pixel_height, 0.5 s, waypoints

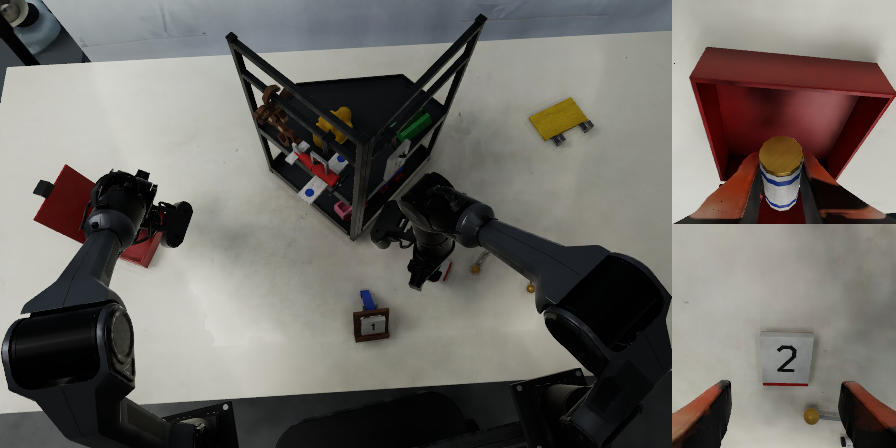R 172 822 208, 23 97 -12, 45 0 89, 72. L -383 816 270, -42 90 9, -23 0 -97, 23. Camera 874, -1 95 31, 100 1 0

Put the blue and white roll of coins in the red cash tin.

R436258051500500500501 L130230034499499500493
